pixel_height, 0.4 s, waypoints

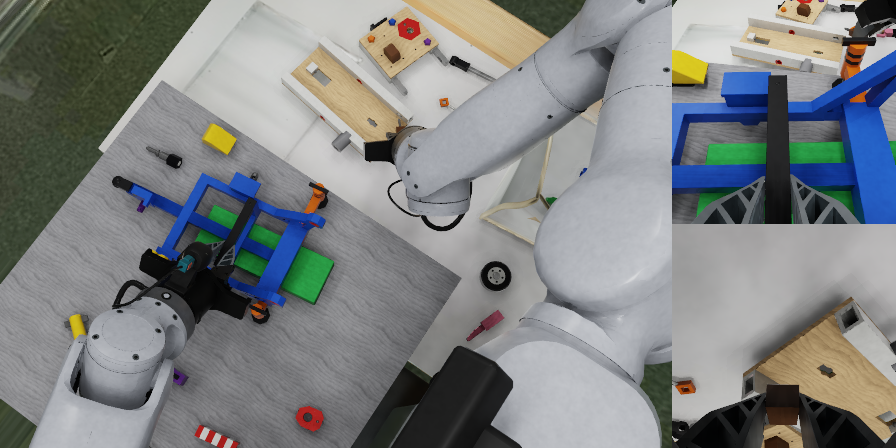R 101 1156 408, -12 86 49, -99 -9 -8, 13. L -144 1023 206, 31 70 64, 90 0 -43, 12. Camera 1240, 0 97 23, 100 0 0

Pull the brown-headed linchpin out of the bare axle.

R434144035531489494487 L225252217500500500488
